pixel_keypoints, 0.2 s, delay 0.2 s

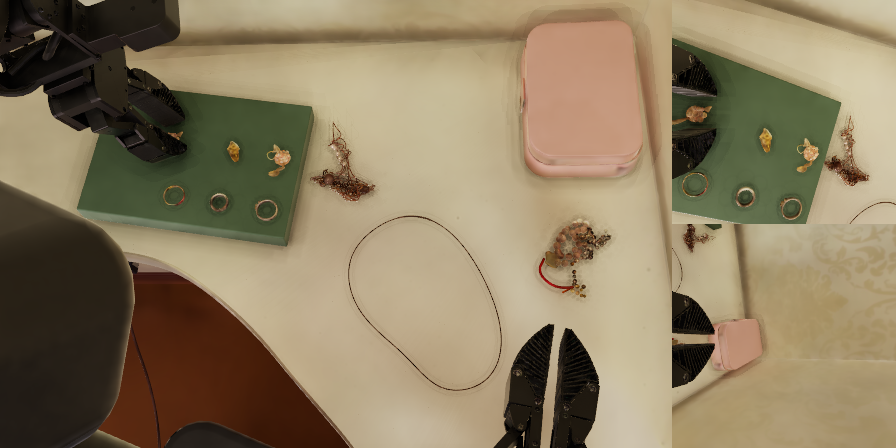R 164 92 671, 23 -77 59, 97 19 -14, 8. L -176 -98 950, 42 29 86, 13 92 -38, 29. Camera 870, -9 -37 -93

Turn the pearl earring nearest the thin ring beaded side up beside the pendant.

R701887500702679500733688501 L261289500335378504335345495
